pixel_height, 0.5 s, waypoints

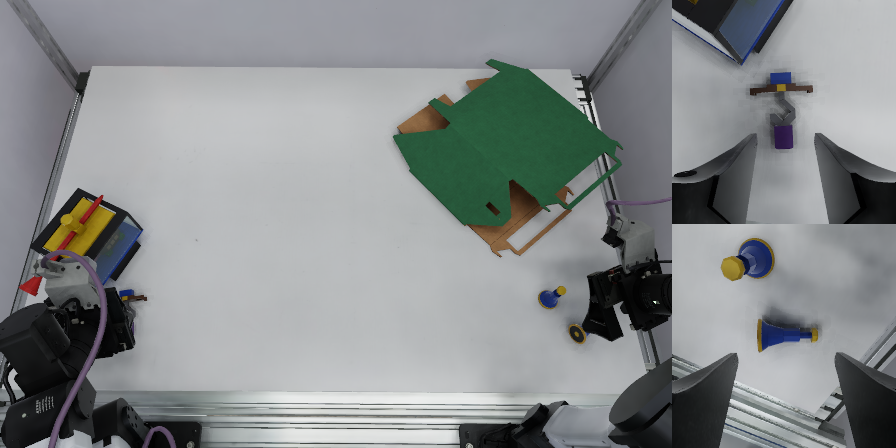R 452 784 197, -25 93 28, 91 13 39, 83. L -365 788 186, -10 65 76, 99 0 13, 43. Camera 860, 0 91 42, 100 0 0

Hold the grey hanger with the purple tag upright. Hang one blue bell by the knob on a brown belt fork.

R603319066497500503501 L113324062500495500501
